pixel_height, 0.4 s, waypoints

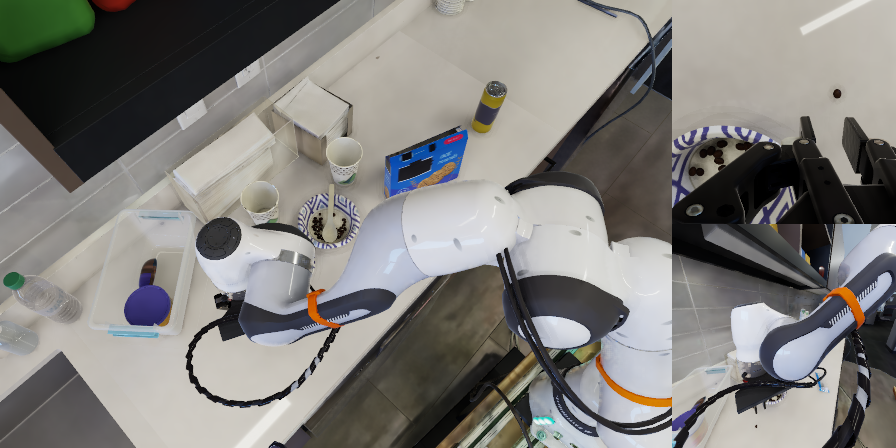R -178 959 300, -1 100 3, -95 0 -32, 26. Camera 1043, -1 89 45, 100 1 0

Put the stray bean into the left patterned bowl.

R246310078498498498501
